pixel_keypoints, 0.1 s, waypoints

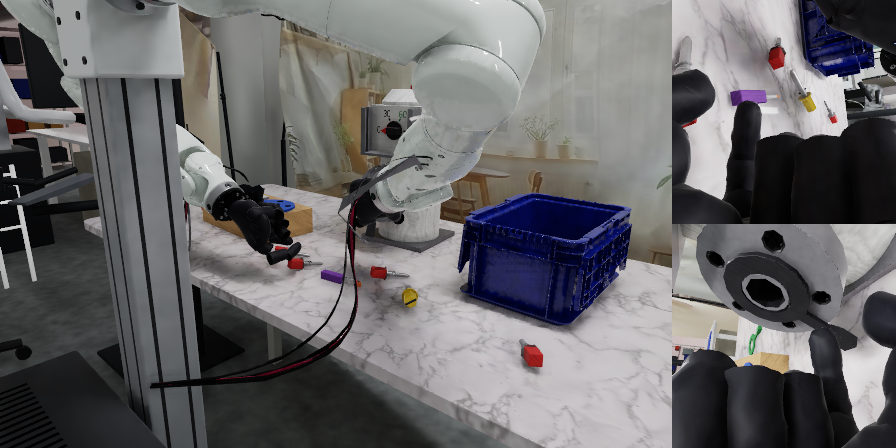R 106 -19 983, 52 37 77, 77 19 -61, 25, tips -15 -140 196, -4 -166 190, -30 -138 94, -13 -136 83, 2 -128 80. L -87 41 953, 72 39 57, 52 24 -82, 24, tips -32 151 184, -21 172 180, -29 139 86, -18 136 76, 1 130 70. Camera 371, 0 -96 -29

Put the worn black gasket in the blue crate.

R524450501541483503561489499t501499500i500501500 L409495500463535497452524503t501501500i500499500
